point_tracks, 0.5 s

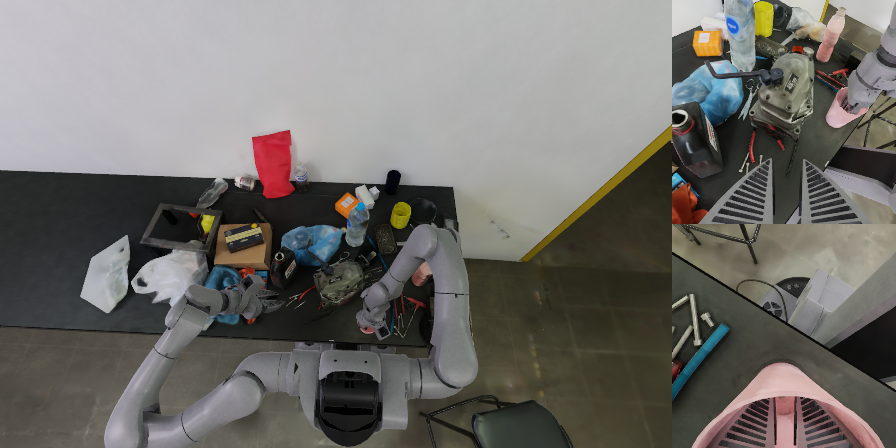R 131 410 1462, 1 48 88, -88 41 -22, 19. L -196 256 1222, 52 15 84, 60 63 -49, 26. Camera 1524, 0 -48 -88
0: (370.8, 317.9, 1.357)
1: (372.6, 323.1, 1.466)
2: (364.3, 327.6, 1.458)
10: (252.5, 300.7, 1.122)
11: (281.6, 304.8, 1.211)
12: (274.5, 294.9, 1.233)

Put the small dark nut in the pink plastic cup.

0: (374.2, 305.7, 1.262)
1: (375.8, 312.2, 1.372)
2: (367.0, 317.0, 1.363)
10: (252.6, 300.7, 1.121)
11: (281.6, 304.9, 1.211)
12: (274.4, 294.8, 1.234)
